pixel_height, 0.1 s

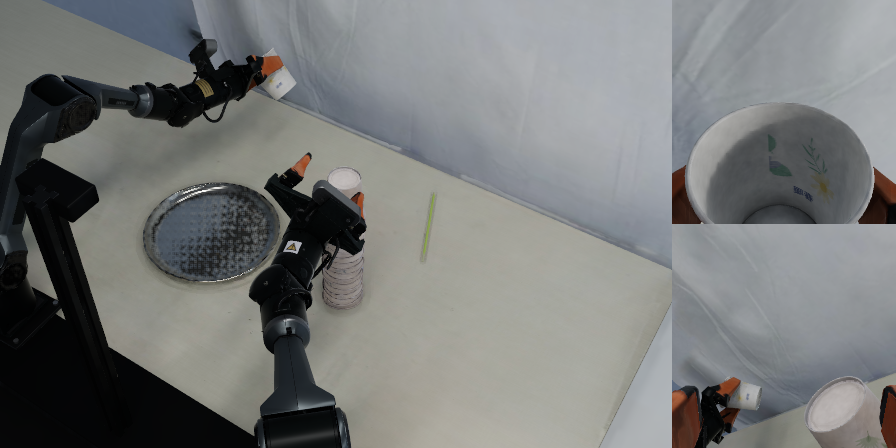R -7 878 919, 29 1 96, 76 60 -24, 92. L -136 1016 1380, 73 12 67, 51 -74 -43, 71. Camera 1215, 0 72 69, 100 0 0

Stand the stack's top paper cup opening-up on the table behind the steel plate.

R332199311491497482501 L266073180512501522489
